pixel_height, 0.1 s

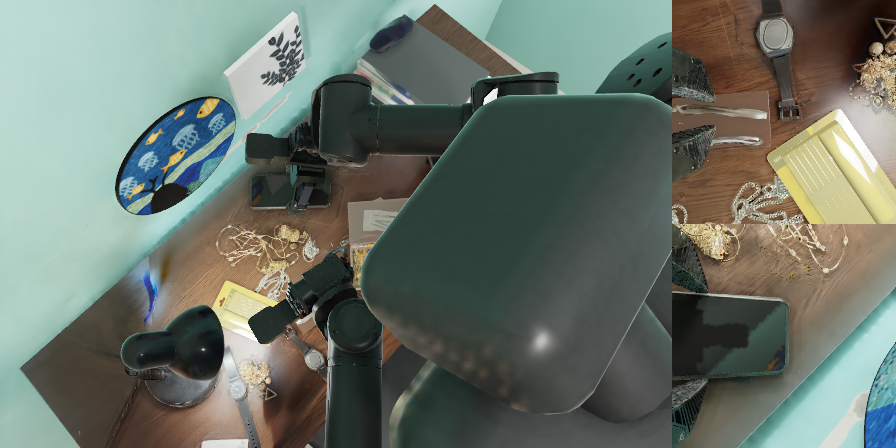R -101 1012 373, -34 94 -2, -4 1 100, 78. L -28 1000 125, -3 100 -2, -55 0 83, 23. Camera 1018, 0 96 28, 100 0 0

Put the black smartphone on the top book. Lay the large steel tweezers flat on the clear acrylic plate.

R292184030500505500459 L323308020500500499508
